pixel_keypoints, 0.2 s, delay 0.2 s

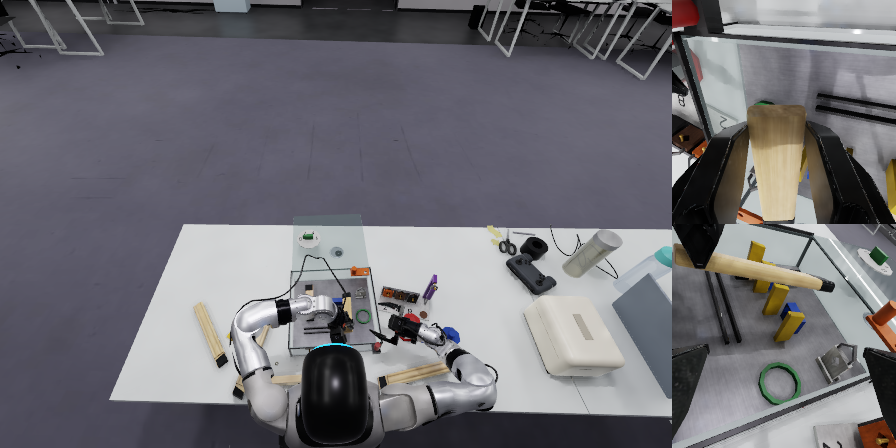R 128 291 930, -82 -14 55, 35 -89 29, 79. L 33 317 913, 38 56 74, -92 29 26, 28. Camera 1027, 2 -65 -76

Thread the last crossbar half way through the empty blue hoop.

R574645530533661511542615544 L504646520503663522508662536
